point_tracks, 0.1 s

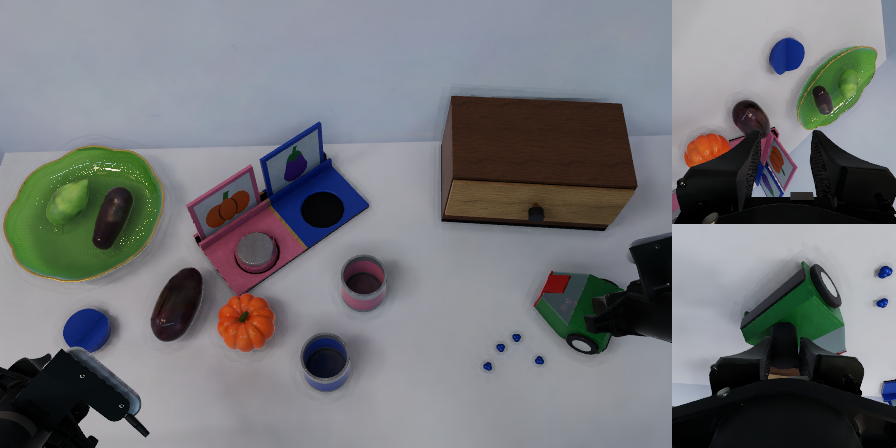R 372 107 827, -12 0 99, -97 23 -11, 24. L -306 169 672, -11 -17 98, -70 -68 -20, 38. Camera 855, -2 -49 -87
0: (669.6, 315.7, 0.708)
1: (626.0, 299.0, 0.829)
2: (596.1, 306.9, 0.824)
10: (13.5, 433.7, 0.555)
11: (37.1, 361.2, 0.667)
12: (78.6, 394.5, 0.678)

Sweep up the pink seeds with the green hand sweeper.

0: (664.6, 323.7, 0.714)
1: (615.0, 311.8, 0.834)
2: (595.9, 316.7, 0.830)
10: (13.5, 433.7, 0.555)
11: (37.2, 361.3, 0.667)
12: (78.7, 394.5, 0.678)
